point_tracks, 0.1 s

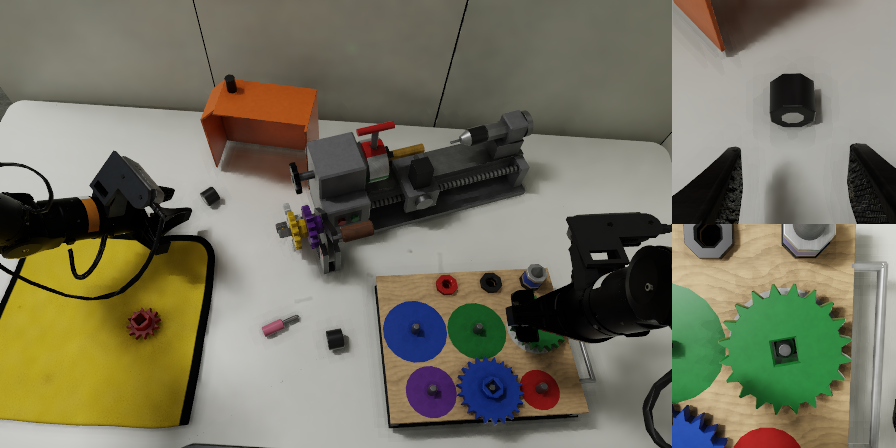R 263 111 611, -3 28 96, 100 -4 4, 92. L -247 -30 785, 61 -16 78, 66 64 -39, 42. Camera 708, 0 -51 -86
0: (611.1, 304.8, 0.495)
1: (510.3, 319.7, 0.609)
2: (602.7, 315.1, 0.613)
10: (99.1, 216.2, 0.692)
11: (186.1, 217.1, 0.773)
12: (164.1, 191.7, 0.797)

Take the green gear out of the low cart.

0: (601.7, 307.9, 0.511)
1: (505.8, 320.7, 0.625)
2: (596.1, 315.9, 0.629)
10: (99.1, 214.5, 0.690)
11: (186.7, 215.1, 0.770)
12: (164.9, 189.7, 0.794)
